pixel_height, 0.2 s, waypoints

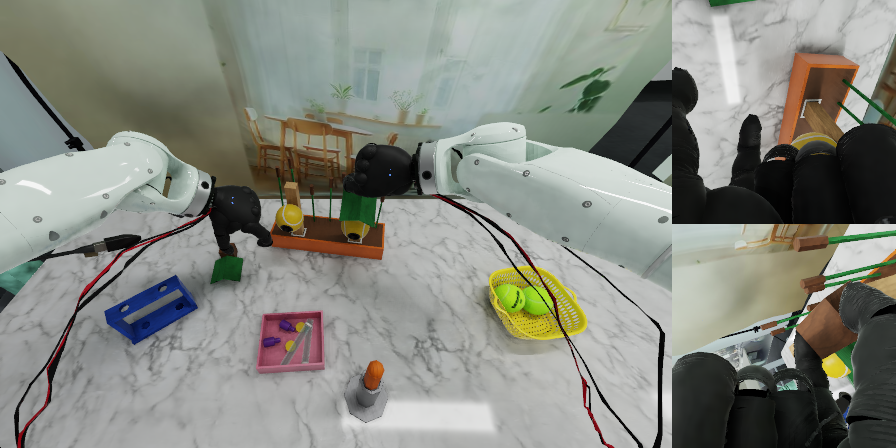R 58 356 452, -12 81 57, 97 21 -8, 33, tips 1 -120 200, 0 -164 191, -10 -130 105, 7 -131 92, 23 -123 99. L -198 464 372, -22 97 -8, 79 23 57, 50, tips -37 113 208, -40 180 193, -21 130 100, -12 126 85, 11 123 92. Camera 611, 0 74 68, 100 0 0

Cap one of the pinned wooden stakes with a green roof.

R364179255500500500467t500500500i500500500 L239244136515509504503t500500500i500500500l500500500
